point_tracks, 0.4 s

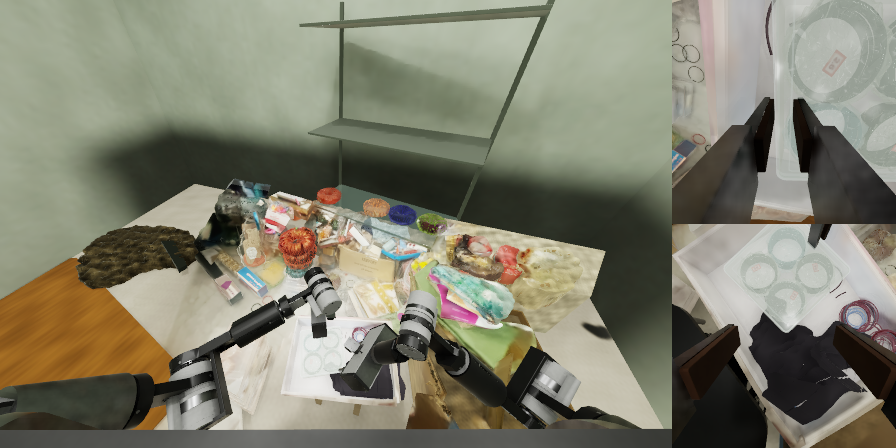R 40 380 641, -33 53 78, 61 -51 61, 68. L -56 368 807, 1 77 63, 12 63 -77, 13. Base. Camera 1172, 0 -77 -63
0: (369.2, 355.7, 0.547)
1: (340.7, 373.7, 0.614)
2: (358.7, 346.4, 0.668)
10: (318.3, 310.1, 0.731)
11: (320.5, 332.8, 0.795)
12: (319.9, 323.7, 0.820)
base: (0.000, 0.000, 0.000)

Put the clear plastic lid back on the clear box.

0: (369.2, 355.7, 0.547)
1: (340.9, 373.5, 0.614)
2: (358.6, 346.5, 0.667)
10: (318.2, 309.7, 0.732)
11: (320.7, 334.6, 0.790)
12: (319.8, 321.4, 0.827)
